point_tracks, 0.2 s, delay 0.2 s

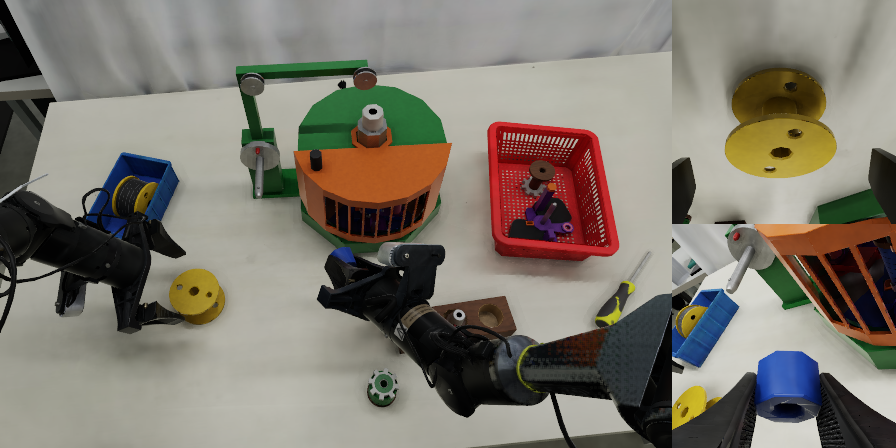R 12 55 663, -56 -43 71, 76 7 64, 30. L -229 85 703, 50 38 78, -14 -85 50, 93. Camera 716, -2 -51 -86
0: (404.7, 317.2, 0.578)
1: (330.5, 265.6, 0.647)
2: (358.9, 266.1, 0.679)
10: (97.9, 256.6, 0.609)
11: (173.4, 249.1, 0.731)
12: (171.4, 323.2, 0.675)

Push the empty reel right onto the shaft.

0: (404.7, 317.3, 0.578)
1: (333.7, 265.8, 0.650)
2: (355.9, 266.3, 0.675)
10: (111.4, 262.3, 0.624)
11: (183.3, 253.2, 0.746)
12: (183.1, 326.8, 0.689)
